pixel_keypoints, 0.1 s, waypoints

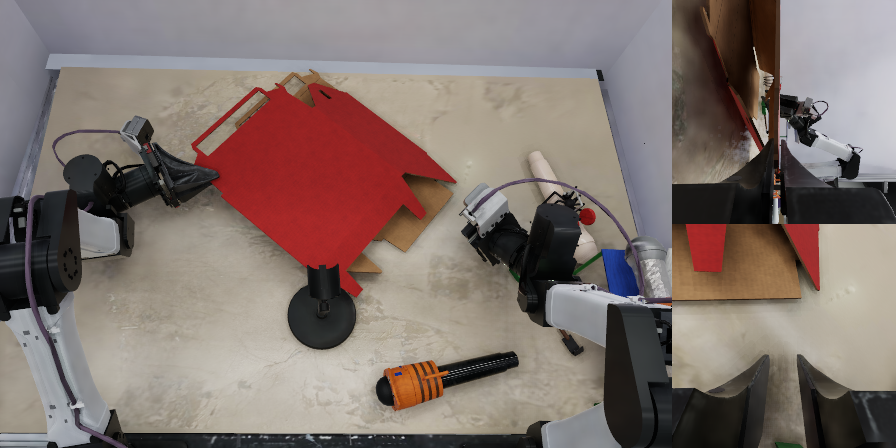R 246 0 920, -46 -49 74, 70 -71 -4, 26. L -216 -86 887, 87 -43 23, 3 -42 -91, 2. Camera 862, 3 -41 -91

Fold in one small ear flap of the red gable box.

R683551512626498496642473492 L310474508375427510377434505
